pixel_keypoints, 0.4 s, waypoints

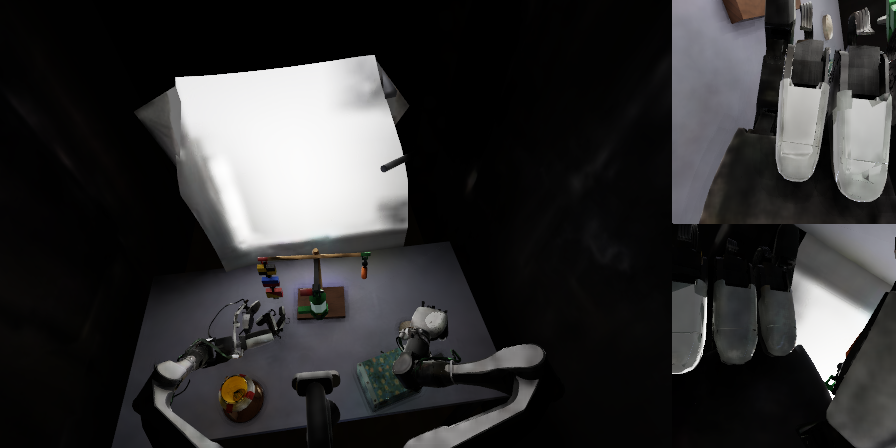R 269 331 1083, -22 24 94, -50 80 -32, 70, tips 41 115 69, 43 18 77, 27 72 3, 40 72 -13, 54 69 -27. L -225 282 1201, 19 -54 82, 98 14 -14, 65, tips 28 -109 70, 25 -18 73, 28 -67 7, 43 -64 -4, 59 -60 -15. Camera 1175, -3 -65 -76

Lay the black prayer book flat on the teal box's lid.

R625713516615683515591711518t500499500i500500500 L421667500447628499421621501t500501500i500500500
